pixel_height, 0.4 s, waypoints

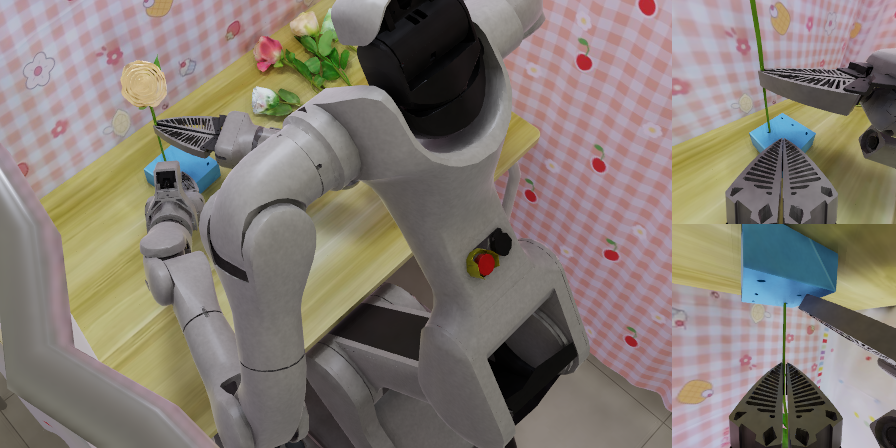R -312 1198 995, -97 0 23, -23 1 -97, 4. L -290 1299 956, -9 53 85, 99 0 11, 0. Base. Camera 1356, 0 84 55, 100 0 0

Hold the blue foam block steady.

R163130154500500500496 L181179058 B500500500
